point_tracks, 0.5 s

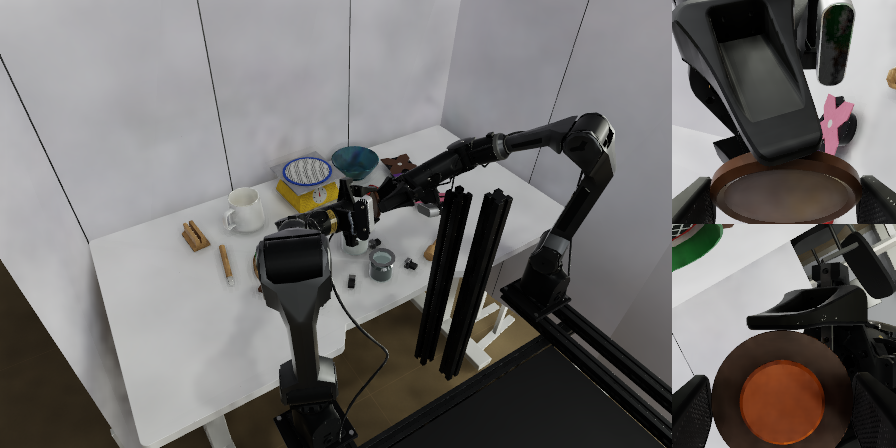R 94 -45 1033, -87 49 -9, 24 25 -94, 61. L 79 -43 1030, 72 -27 64, 10 95 28, 61. Camera 848, 0 -75 -66
0: (425.8, 177.0, 1.044)
1: (373.2, 199.6, 1.071)
2: (385.2, 207.3, 0.995)
10: (332.5, 219.0, 0.953)
11: (373.7, 222.3, 1.041)
12: (370.7, 186.2, 1.018)

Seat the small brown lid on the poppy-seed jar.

0: (425.8, 177.1, 1.044)
1: (372.0, 198.9, 1.079)
2: (386.5, 208.2, 0.987)
10: (332.4, 219.0, 0.953)
11: (373.5, 221.1, 1.041)
12: (370.6, 187.5, 1.019)
